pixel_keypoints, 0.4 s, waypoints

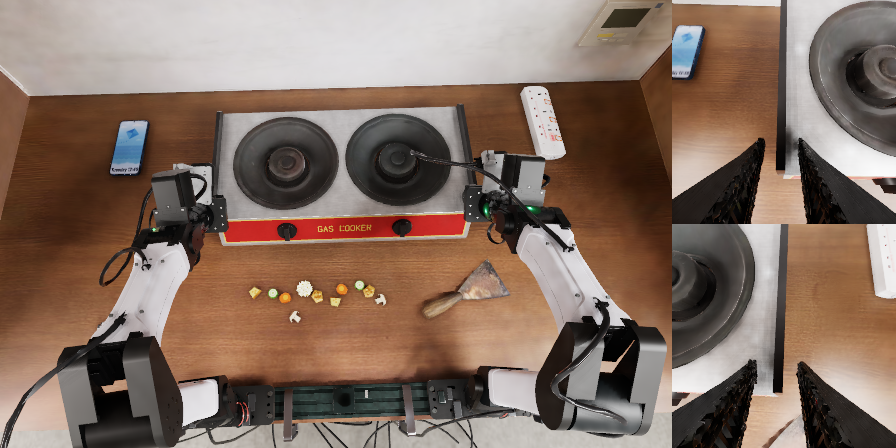R 288 -57 855, -4 -24 97, 100 -4 3, 37. L -256 -39 855, -1 -29 96, 100 -3 0, 37. Camera 899, -1 -36 -93

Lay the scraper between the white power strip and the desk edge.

R673485426633463438665468436 L343514425378481436346487435
